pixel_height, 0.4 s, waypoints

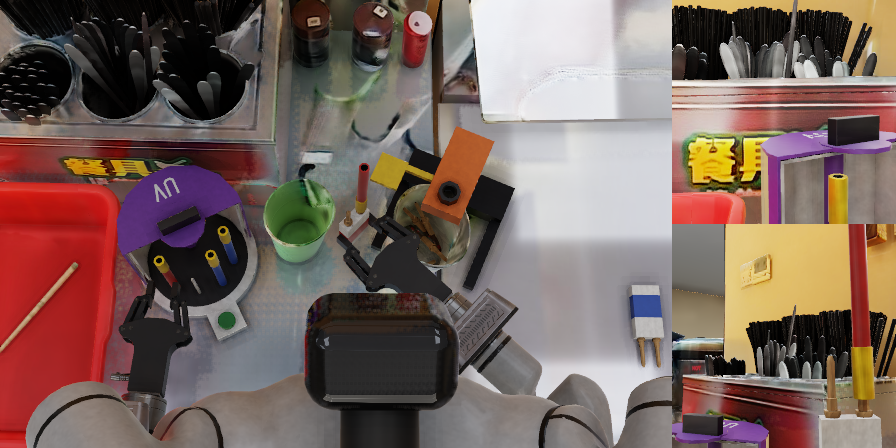R 29 1050 352, -72 -1 69, 69 0 72, 37. L -224 1117 293, 7 12 99, 100 0 -7, 25. Camera 1220, 0 95 33, 100 0 0

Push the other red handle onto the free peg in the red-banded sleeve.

R359233168500500499463 L166272100500500499501
